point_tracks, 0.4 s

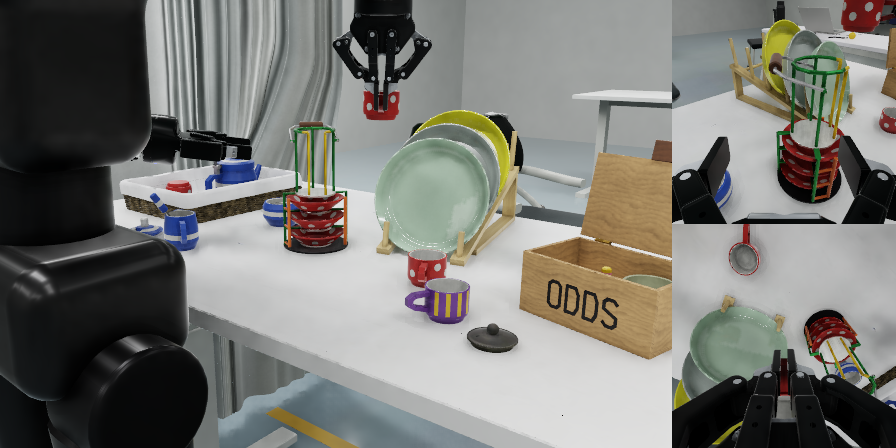R 61 -168 891, 1 91 41, -99 -4 9, 9. L -135 -119 1039, 98 9 18, 15 26 -95, 85. Camera 304, 0 -97 -26
0: (383.1, 7.9, 0.842)
1: (391.6, 100.5, 0.890)
2: (370.5, 100.1, 0.893)
10: (172.9, 140.8, 1.017)
11: (251.6, 154.2, 0.989)
12: (249.6, 144.4, 1.089)

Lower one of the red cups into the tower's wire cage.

0: (324.6, 5.9, 0.892)
1: (330.9, 93.3, 0.944)
2: (317.0, 93.5, 0.941)
10: (172.9, 140.6, 1.017)
11: (251.6, 154.1, 0.989)
12: (249.6, 144.4, 1.089)
